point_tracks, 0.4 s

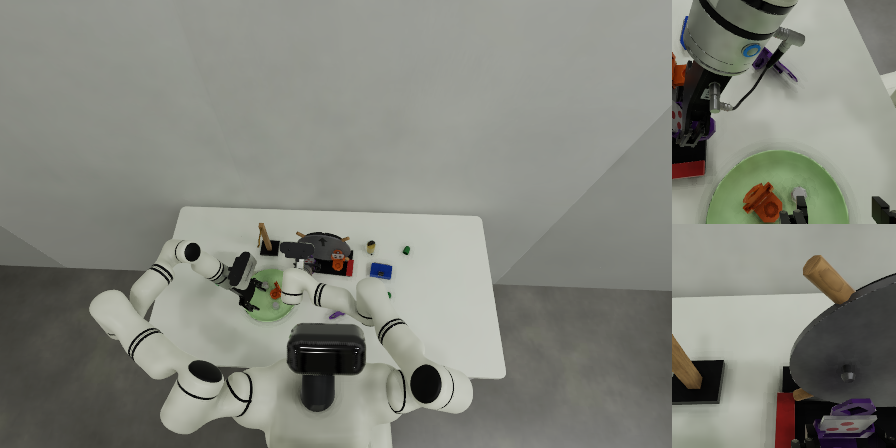R -93 137 1329, 6 -10 99, 100 7 -5, 46. L -242 231 1210, 43 51 74, -24 86 -45, 56. Camera 1330, -1 -49 -87
0: (303.9, 272.0, 1.209)
1: (299.2, 263.6, 1.330)
2: (318.3, 264.9, 1.327)
10: (233.9, 282.7, 1.121)
11: (254.0, 309.8, 1.193)
12: (262.2, 286.8, 1.227)

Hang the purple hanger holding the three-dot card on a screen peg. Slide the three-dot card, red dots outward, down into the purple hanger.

0: (302.1, 269.9, 1.211)
1: (305.3, 261.9, 1.331)
2: (311.0, 262.5, 1.330)
10: (231.3, 282.9, 1.121)
11: (251.7, 310.1, 1.192)
12: (259.9, 286.9, 1.227)
